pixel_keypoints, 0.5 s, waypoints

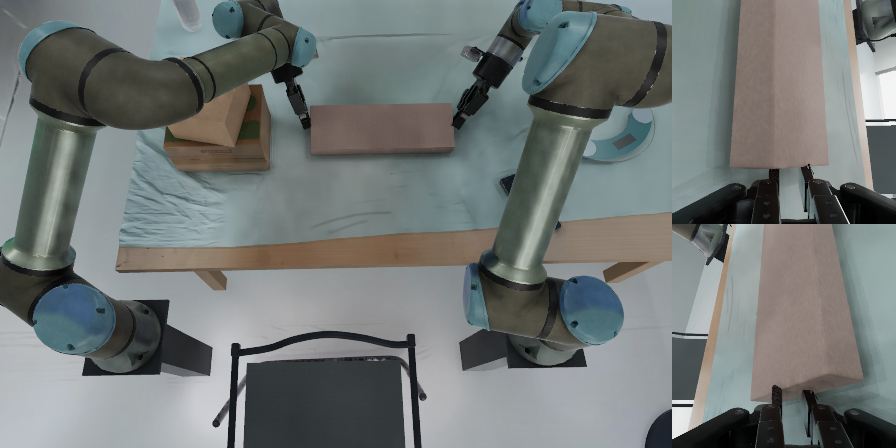R 307 -258 1136, -52 81 28, 0 -33 95, 19. L -75 -256 1141, 35 89 29, 0 31 -95, 18. Camera 993, -1 -39 -92

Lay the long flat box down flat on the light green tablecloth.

R646289509619353514616351503 L453285509470355514471353503
